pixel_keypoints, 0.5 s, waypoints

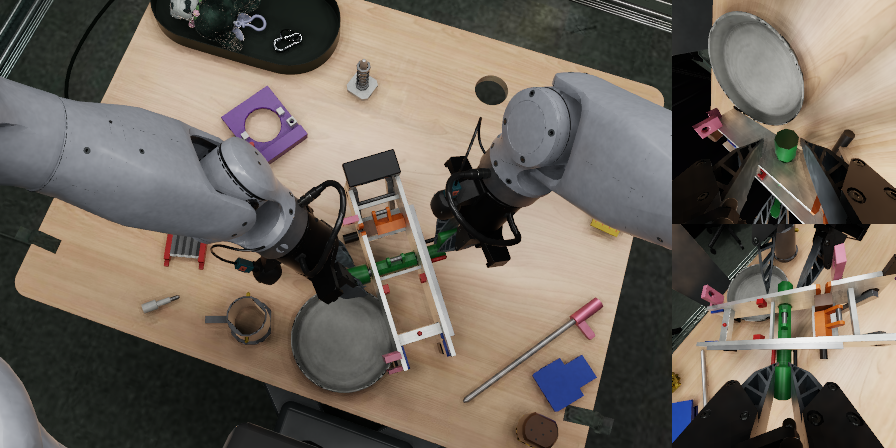R 134 25 882, -37 48 80, -28 -88 39, 10. L 32 67 893, 59 43 68, -26 -69 67, 43. Camera 937, 0 -29 -96

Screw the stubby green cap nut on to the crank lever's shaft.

R656458500608540502602518498 L459492538515557514528596495
